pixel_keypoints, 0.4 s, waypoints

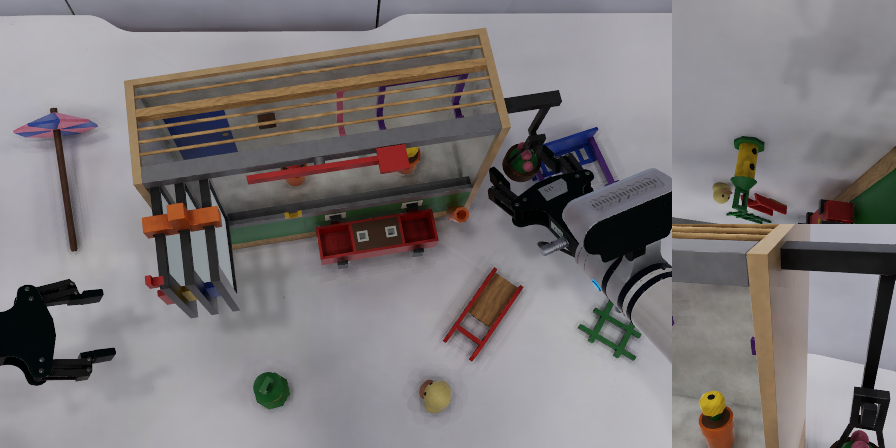R 200 -58 805, -35 -57 74, 91 -40 12, 53. L -234 99 730, 84 -6 54, -31 -87 38, 54. Camera 868, 0 -30 -96

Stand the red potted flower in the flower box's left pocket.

R767541476665458478730415479 L131680500252598501267709499
